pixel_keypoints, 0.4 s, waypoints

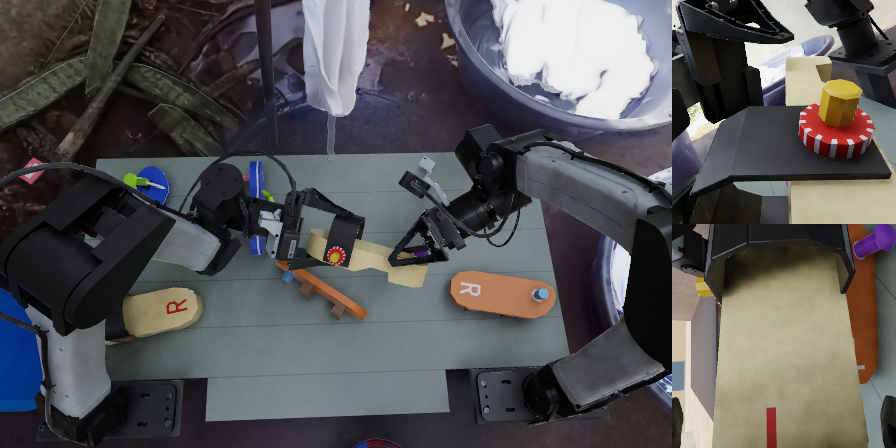R 98 41 647, -83 50 25, 24 -10 97, 97. L 4 20 663, 97 24 -3, -23 96 18, 75. Camera 883, 2 -31 -95

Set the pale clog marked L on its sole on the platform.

R627490509551560506560540511 L428492500499544494507494506
